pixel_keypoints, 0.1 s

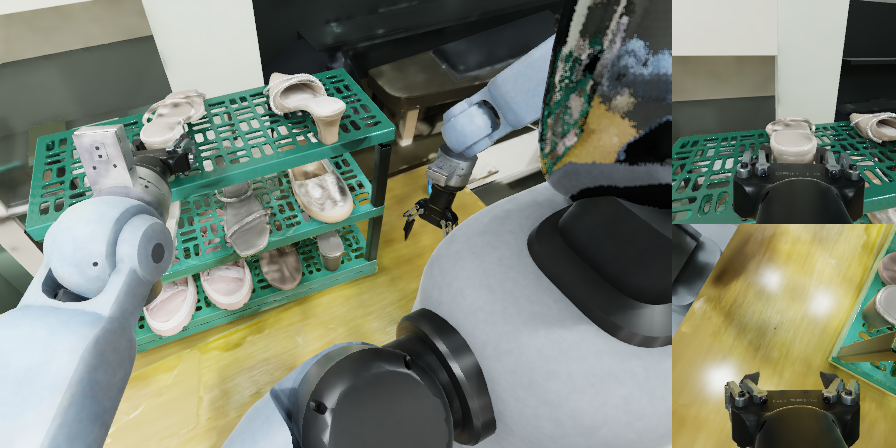R 195 57 912, -17 79 59, -78 -47 42, 83. L -259 -132 613, -18 -52 83, 98 -14 13, 55. Camera 887, 0 -66 -75

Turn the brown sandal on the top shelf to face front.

R602473500606556498565520501 L313417496341367492318370500
